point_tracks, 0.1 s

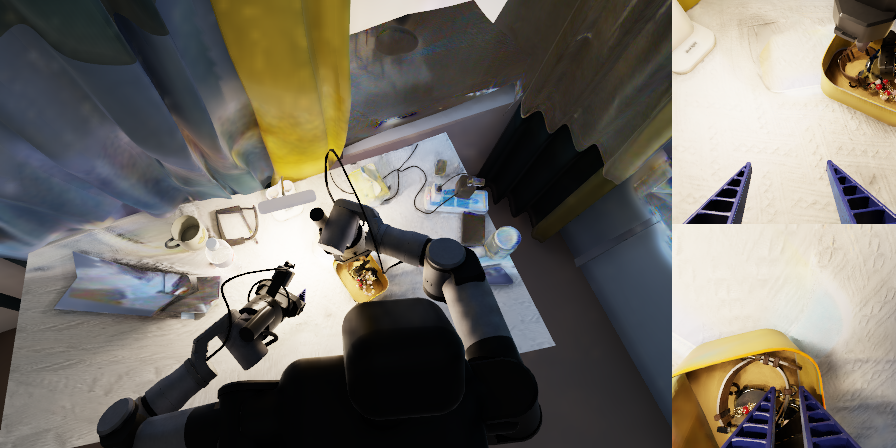R 75 96 1308, 19 28 94, 90 -43 -6, 20. L -113 164 1213, 36 -32 88, 87 46 -19, 60. Camera 1308, -1 -36 -93
0: (355.7, 247.9, 1.195)
1: (355.8, 260.1, 1.309)
2: (368.2, 254.3, 1.307)
10: (272.6, 306.5, 1.108)
11: (306.9, 292.3, 1.206)
12: (281.5, 277.7, 1.221)

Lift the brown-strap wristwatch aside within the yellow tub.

0: (356.0, 248.4, 1.200)
1: (356.3, 260.6, 1.314)
2: (368.4, 254.9, 1.312)
10: (272.5, 306.4, 1.108)
11: (306.8, 292.2, 1.206)
12: (281.4, 277.7, 1.220)
